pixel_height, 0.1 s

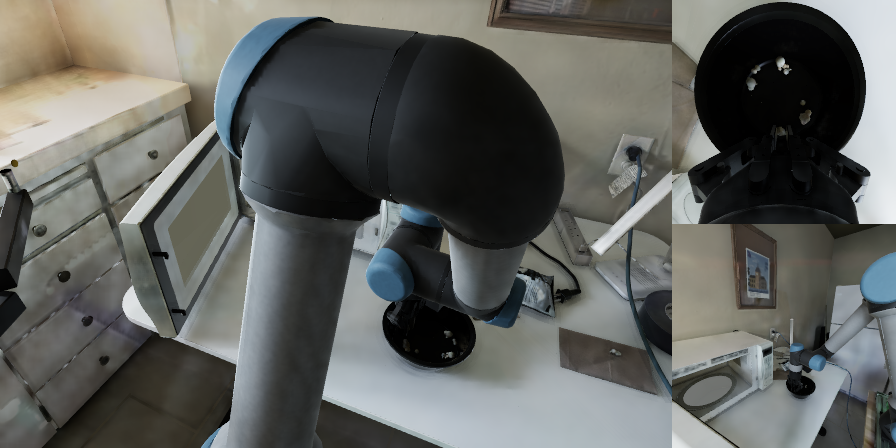R 150 703 591, 0 100 0, -65 0 -76, 16. Camera 728, 0 60 80, 100 -1 0

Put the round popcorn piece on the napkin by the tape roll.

R407323029500500500499
